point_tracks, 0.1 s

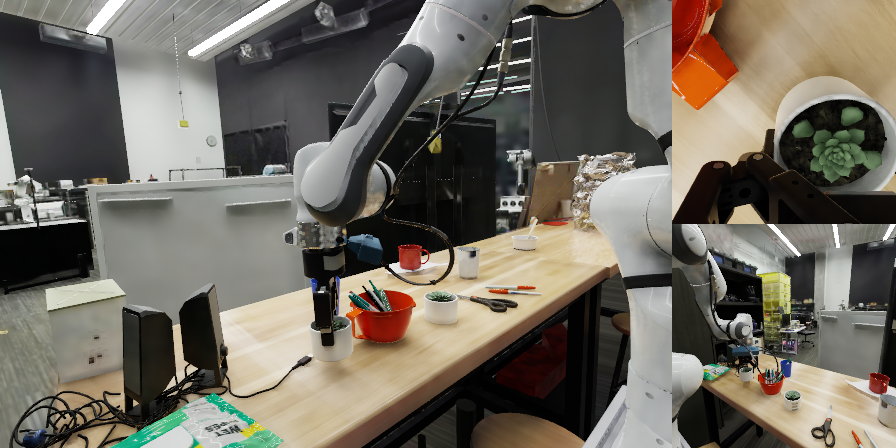R -10 205 628, 9 99 10, -8 11 -99, 78. Camera 351, -5 -99 -13
0: (324.7, 271.1, 0.615)
1: (333.0, 323.5, 0.676)
2: (327.6, 346.5, 0.579)

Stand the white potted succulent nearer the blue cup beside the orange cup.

0: (326.6, 277.9, 0.605)
1: (332.1, 334.1, 0.649)
2: (329.0, 349.3, 0.592)
